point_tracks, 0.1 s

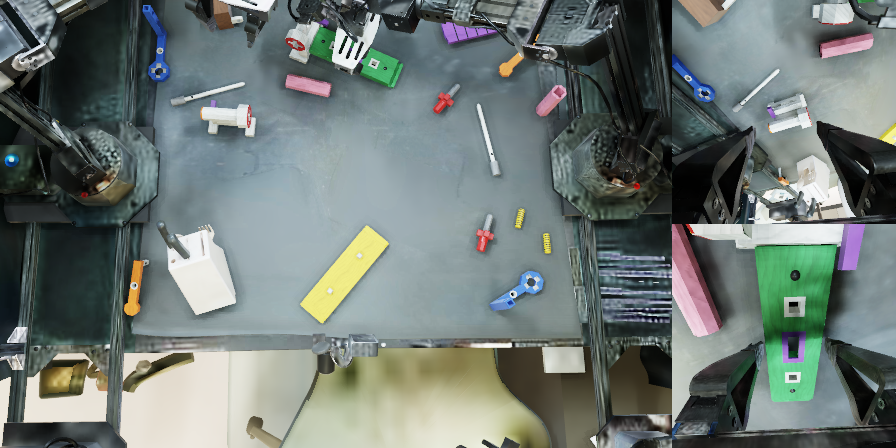R 38 -331 1096, -7 13 99, 38 -91 15, 63. L -174 -316 930, -6 34 94, 92 39 -8, 62. Camera 1039, -1 -18 -98
0: (362.5, 25.1, 0.977)
1: (347.5, 73.4, 1.090)
2: (363.1, 36.5, 1.102)
10: (221.6, -20.5, 0.818)
11: (253.5, 42.4, 0.927)
12: (208.7, 24.4, 0.934)

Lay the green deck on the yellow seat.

0: (361.7, 26.7, 0.980)
1: (346.7, 74.5, 1.093)
2: (362.6, 37.9, 1.105)
10: (221.6, -20.4, 0.818)
11: (253.5, 42.5, 0.927)
12: (208.7, 24.5, 0.934)
